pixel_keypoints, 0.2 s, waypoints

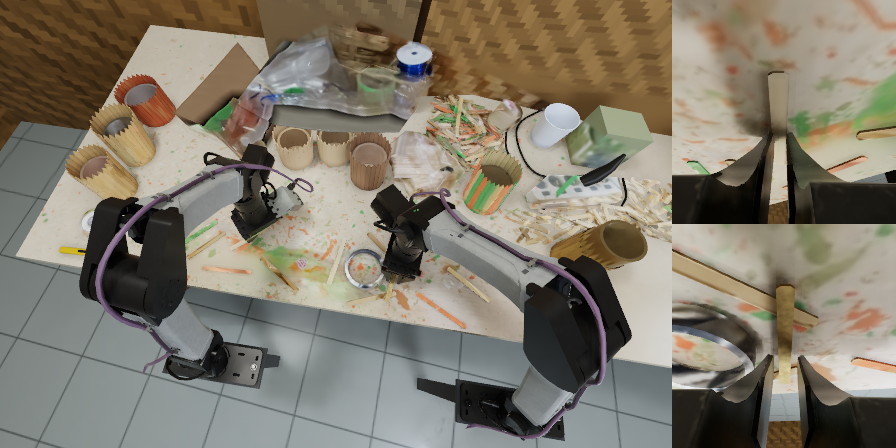R 135 121 740, 0 40 92, 95 29 -13, 20. L -211 29 786, 0 40 92, 55 77 -34, 10. Camera 747, 0 -39 -92

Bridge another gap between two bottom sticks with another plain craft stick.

R568556500549573501567583499 L401487500417523502413513498
